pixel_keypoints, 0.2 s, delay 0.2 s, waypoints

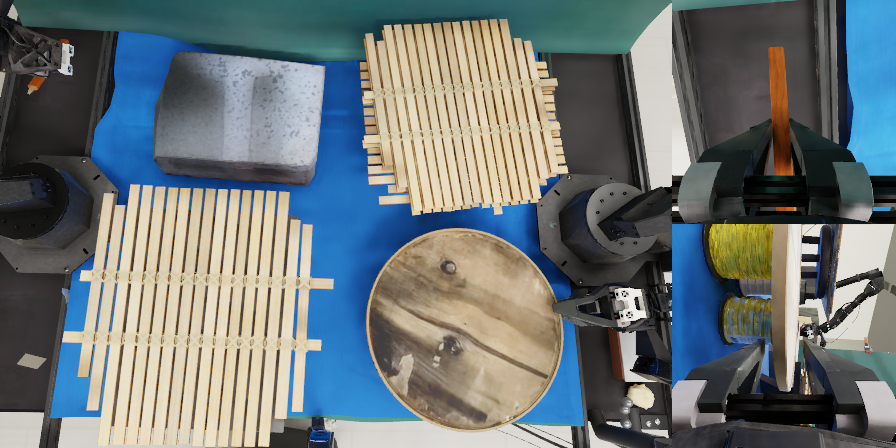R 345 135 700, -100 9 3, -5 -22 -97, 30. L -494 -274 767, -1 -11 99, 99 10 3, 11. Camera 791, 5 -23 -97

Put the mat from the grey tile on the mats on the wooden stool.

R824610490738609485758606477 L165234501221265500210263501
